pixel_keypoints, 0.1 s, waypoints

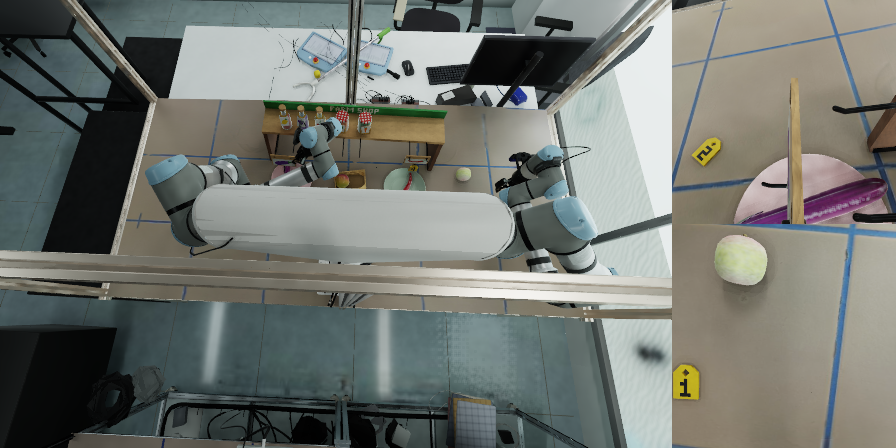R 800 -159 1413, -3 33 94, 100 -5 5, 88. L -204 -310 1475, -65 33 69, 7 -88 48, 7. Camera 1540, -1 -29 -96

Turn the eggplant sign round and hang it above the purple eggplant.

L473386503459403500460406505
